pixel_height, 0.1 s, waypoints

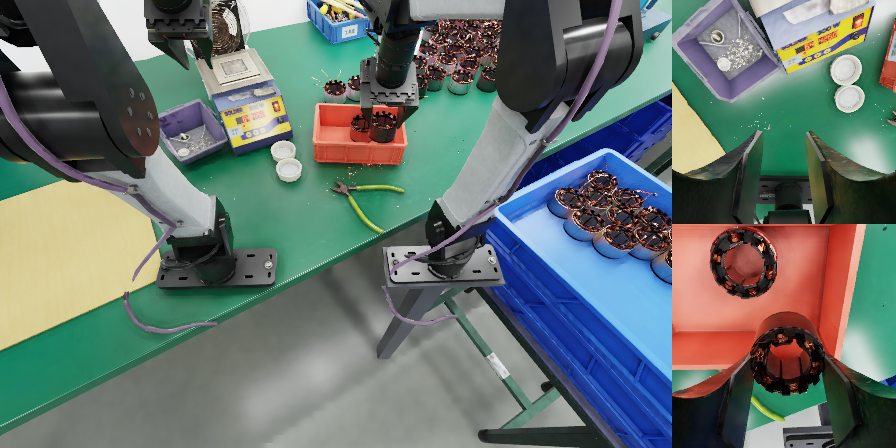R 110 444 544, 2 95 32, 100 -2 -1, 54. L -219 302 514, -3 88 47, 100 0 5, 34. Camera 544, 2 84 54, 100 -2 0

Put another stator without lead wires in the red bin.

R379138048502500501460 L197058242501501499501
